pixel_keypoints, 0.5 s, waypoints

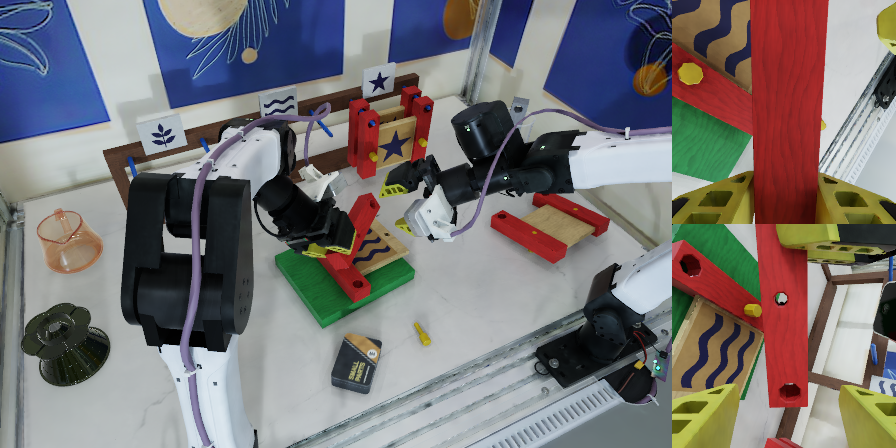R 92 -26 769, -82 29 49, -50 -77 -40, 54. L 5 40 745, 60 55 58, 77 -18 -62, 28. Camera 693, 0 -71 -70

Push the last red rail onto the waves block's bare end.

R624447494564514489542459482 L454472499508536511498539488
